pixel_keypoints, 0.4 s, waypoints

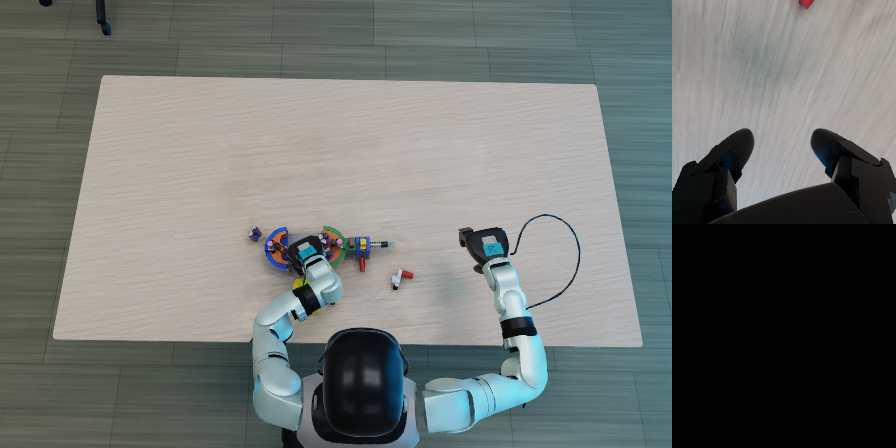R 316 75 1084, -2 29 96, -41 -88 25, 48, tips -13 53 128, -13 109 126, -47 42 56. L -48 103 1180, 18 43 88, -26 -85 47, 0, tips 8 77 122, 8 83 125, 46 40 54. Camera 1200, 1 -30 -95

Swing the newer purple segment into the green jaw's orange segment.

R650528500640568499625526501t500501500i500499500m500500500 L474540498484562498485572498t500500500
